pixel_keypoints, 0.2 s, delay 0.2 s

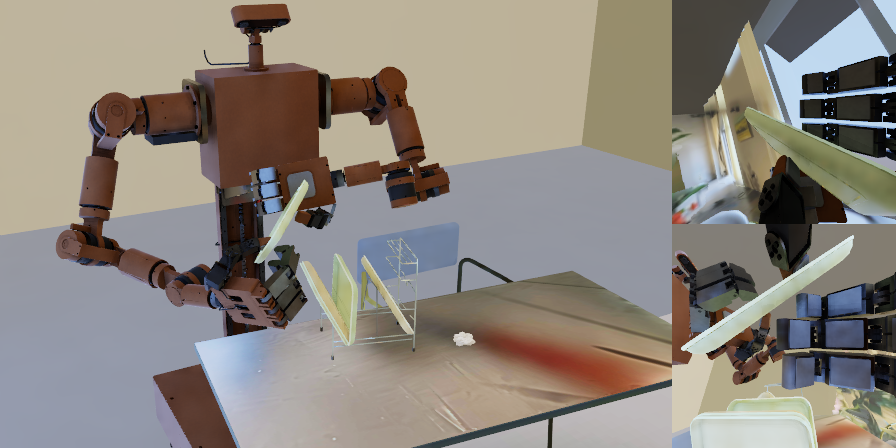R -124 46 1638, 30 -81 50, -89 -43 -15, 0, tips -140 -60 121, -117 -77 109, -70 -81 93, -52 -107 82. L -105 -35 1706, 11 15 -98, -81 -56 -18, 37, tips -135 61 127, -133 106 126, -108 131 125, -83 155 114. Camera 939, 0 -94 -34

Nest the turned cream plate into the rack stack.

R425602500448534500440528500t500500500m500500500r499499500 L450468498450475500457482496t495509489i517481484m541453463r538453464
